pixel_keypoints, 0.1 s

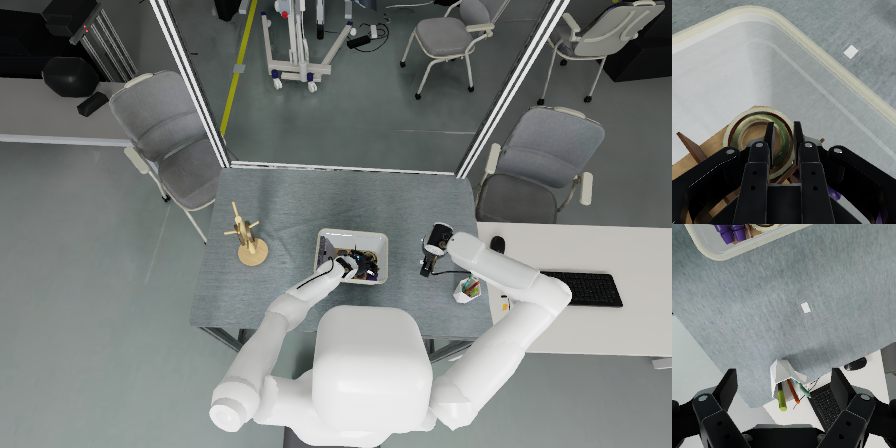R 307 110 1098, 16 35 92, 43 -87 25, 87. L 142 141 1320, 57 -4 82, 67 61 -43, 21. Camera 1291, 2 -48 -88

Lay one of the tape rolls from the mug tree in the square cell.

R598535500587575499600527501 L520560499539558501533551497
